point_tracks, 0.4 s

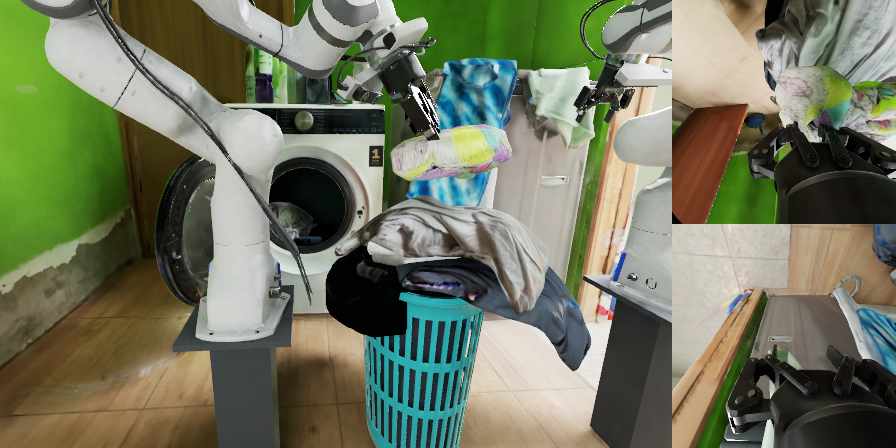R 760 -302 1104, -3 75 66, -100 3 -8, 87. L 189 -152 695, 47 88 -1, 43 -22 87, 35. Camera 767, 0 -97 -25
0: (613.0, 81.7, 1.025)
1: (609.0, 122.1, 1.108)
2: (574.9, 122.4, 1.100)
10: (407.5, 85.9, 0.696)
11: (440.2, 142.1, 0.719)
12: (434.4, 143.1, 0.671)

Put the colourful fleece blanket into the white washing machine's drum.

0: (613.1, 81.7, 1.025)
1: (609.1, 122.1, 1.108)
2: (574.8, 122.4, 1.100)
10: (409.9, 75.8, 0.691)
11: (441.4, 132.6, 0.701)
12: (439.4, 132.8, 0.683)
